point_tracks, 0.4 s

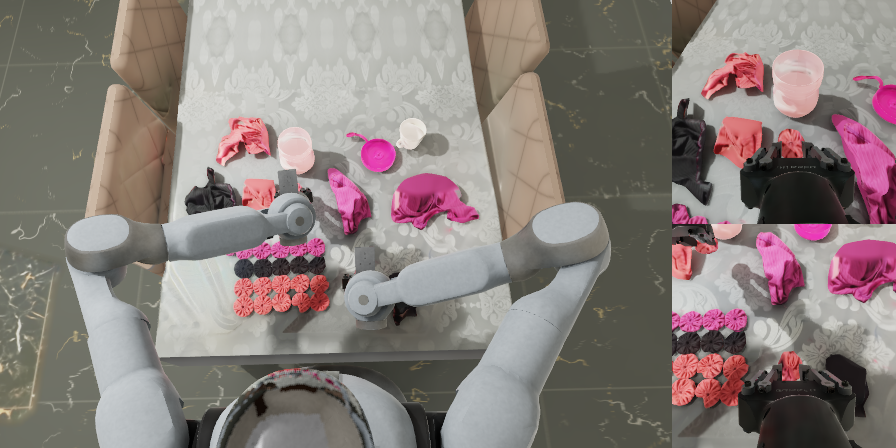R 61 132 1193, 1 -1 100, 100 -3 -1, 25. L -108 -87 1275, -5 -25 97, 99 -11 3, 31. Camera 1236, -1 -34 -94
0: (363.2, 284.1, 1.073)
1: (351.6, 277.9, 1.193)
2: (370.0, 277.4, 1.193)
10: (293.5, 200.3, 1.159)
11: (304.5, 190.0, 1.276)
12: (285.3, 192.0, 1.275)

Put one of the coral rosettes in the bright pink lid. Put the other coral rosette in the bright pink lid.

0: (363.0, 283.9, 1.073)
1: (352.6, 277.6, 1.193)
2: (368.4, 277.2, 1.193)
10: (298.1, 195.3, 1.150)
11: (309.2, 184.9, 1.266)
12: (292.6, 185.9, 1.266)
